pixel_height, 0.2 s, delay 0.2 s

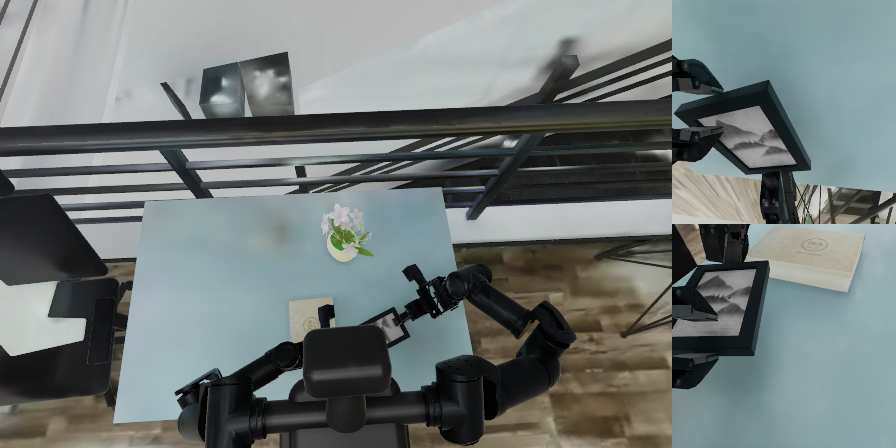R 202 1323 189, -52 82 -26, 73 58 36, 32. L 77 1325 111, 69 71 12, 70 -70 12, 32. Camera 1416, -1 93 38, 100 1 0

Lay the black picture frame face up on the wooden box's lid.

R382323097498509504498 L348341097501500498498
